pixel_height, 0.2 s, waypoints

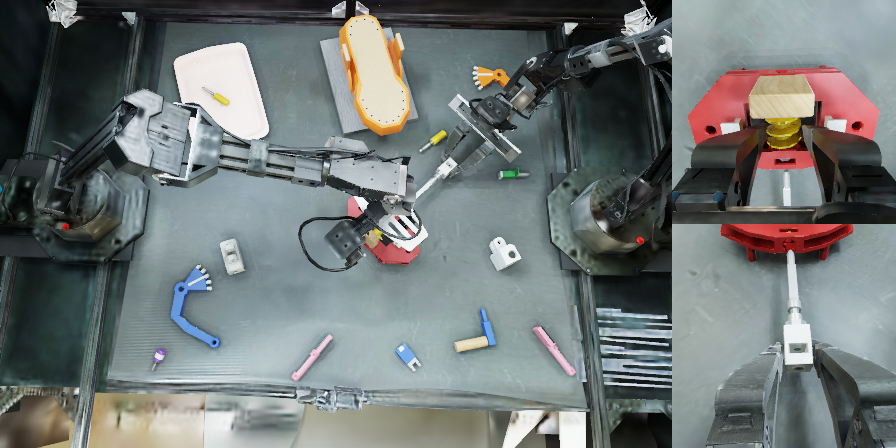R 215 904 373, -64 51 -58, -68 -2 73, 20. L 95 894 261, 1 100 2, -66 -1 75, 30. Camera 937, 1 96 28, 100 -1 0

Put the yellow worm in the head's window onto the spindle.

R445171032500501500480 L386224043500500500470
